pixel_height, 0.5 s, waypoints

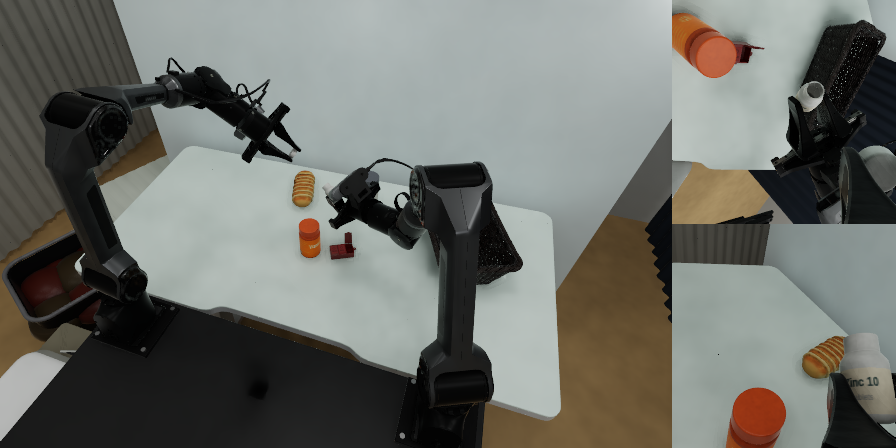R 3 646 723, -61 31 73, 70 -22 68, 27. L -95 535 743, 73 69 1, 63 -67 39, 22. Camera 846, 0 72 70, 100 -1 0

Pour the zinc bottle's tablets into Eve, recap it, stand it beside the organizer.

R353217132467537500473 L290152311499500500478
